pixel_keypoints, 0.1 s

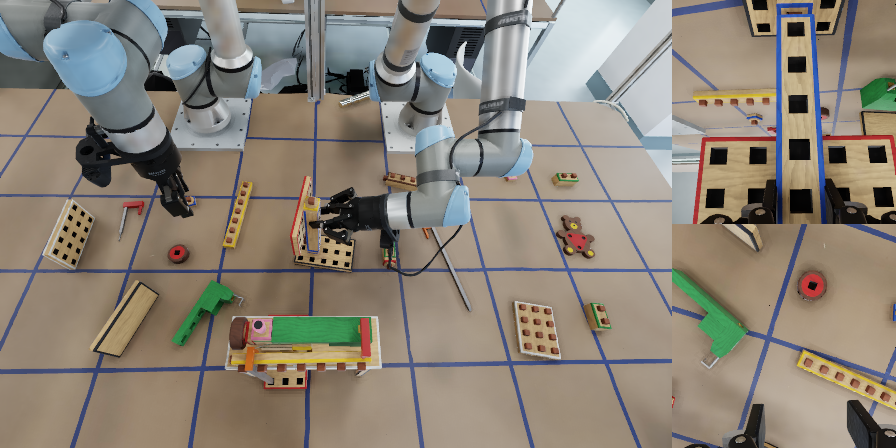R -304 -46 630, -5 50 87, -36 -82 45, 59. L -45 -14 724, -91 7 42, -16 86 -49, 32. Camera 809, 4 -50 -87

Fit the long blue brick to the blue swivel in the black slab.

R323406500 L530486504480498515482487493
